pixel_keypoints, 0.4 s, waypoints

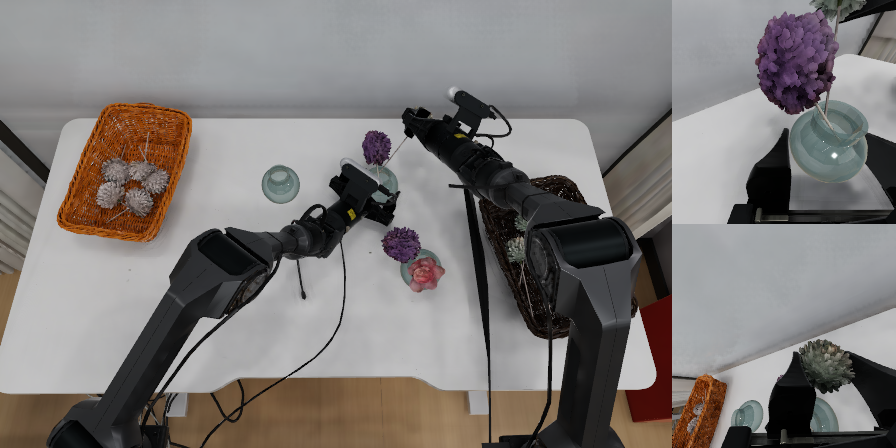R 160 -197 927, -30 -53 79, 81 29 51, 53. L 90 -80 1006, 56 -47 68, 78 57 -26, 79. Camera 907, 1 -43 -90

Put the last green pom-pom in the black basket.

R621369481581323489599339476 L511482500560460501526425499
